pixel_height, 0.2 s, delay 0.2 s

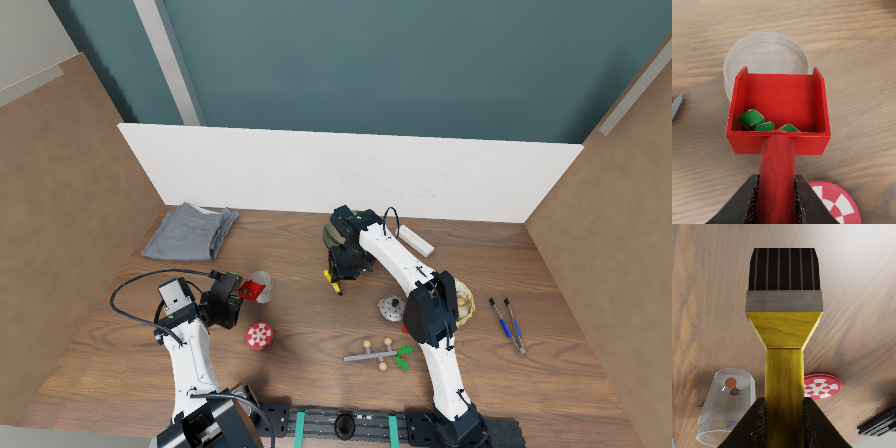R 9 723 430, -36 93 -11, 25 -1 -97, 17. L -259 718 350, 28 70 66, 93 -4 -36, 16. Camera 882, 2 74 67, 100 -2 0

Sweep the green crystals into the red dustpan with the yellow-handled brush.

R333278159500500500485 L237294173468495516484
